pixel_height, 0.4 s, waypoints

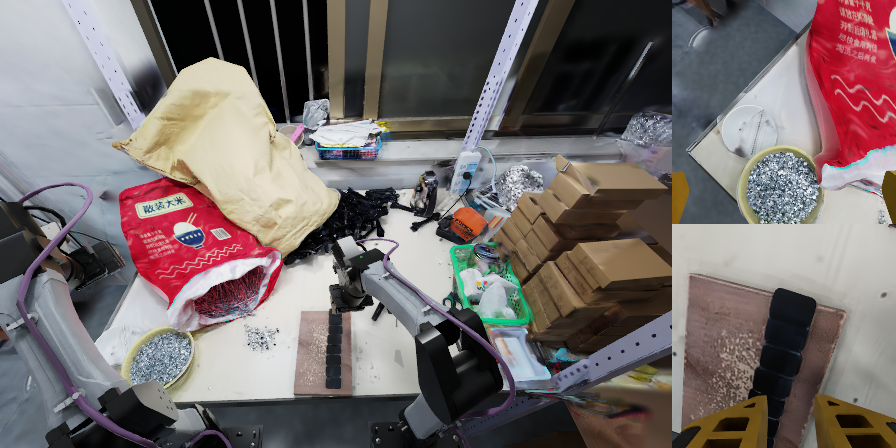R 15 711 372, -22 97 12, 96 19 23, 19. L -502 472 313, -42 79 45, 72 0 69, 93. Camera 827, -1 72 69, 100 1 0

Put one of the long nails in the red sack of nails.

R399308089480540477501
